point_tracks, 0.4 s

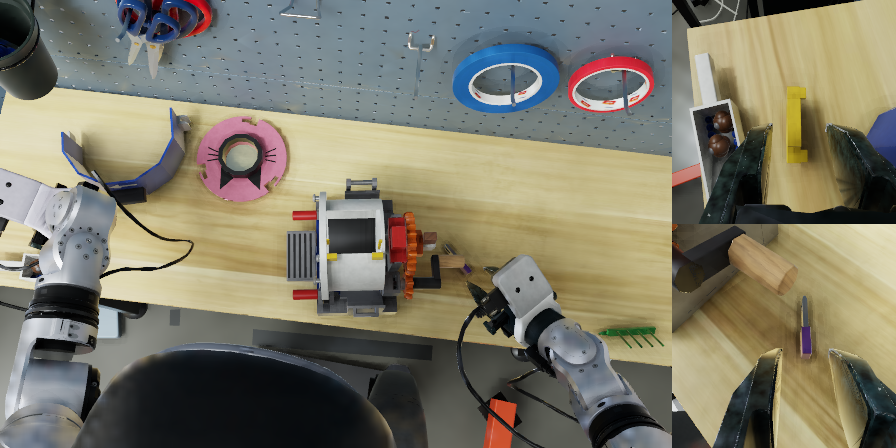R 186 71 768, -47 -44 76, 79 -60 14, 26. L -361 -11 757, -60 -2 80, 31 -93 21, 32. Camera 811, 0 -23 -97
0: (551.8, 334.7, 0.677)
1: (467.9, 291.0, 0.765)
2: (495.3, 268.7, 0.772)
10: (72.7, 216.2, 0.660)
11: (57.6, 196.4, 0.762)
12: (40.5, 234.5, 0.751)

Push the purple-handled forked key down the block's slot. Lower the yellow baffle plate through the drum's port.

0: (550.5, 333.1, 0.682)
1: (467.2, 290.1, 0.770)
2: (495.4, 267.4, 0.777)
10: (73.9, 217.4, 0.666)
11: (58.2, 197.5, 0.767)
12: (41.1, 235.3, 0.756)
